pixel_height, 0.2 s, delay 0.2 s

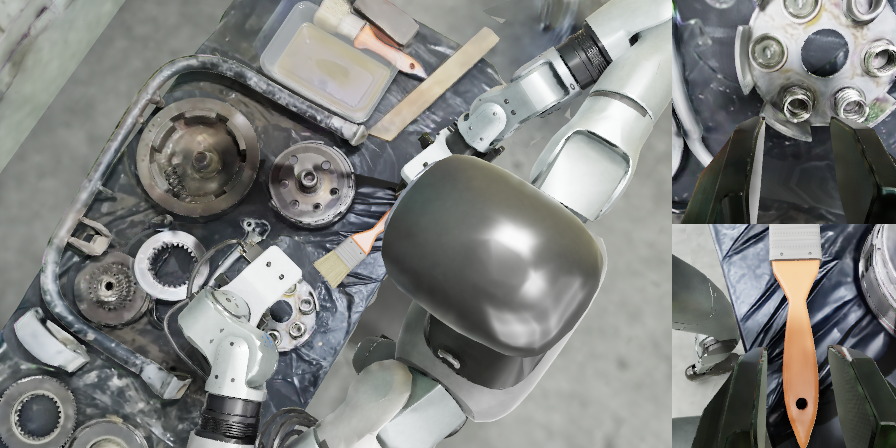R 95 865 167, -52 72 -46, -64 3 77, 25. L -106 858 24, 12 99 8, 70 -3 -71, 29. Camera 930, 0 99 16, 100 0 0

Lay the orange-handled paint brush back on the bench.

R407197076498499506501 L248307084506501497501
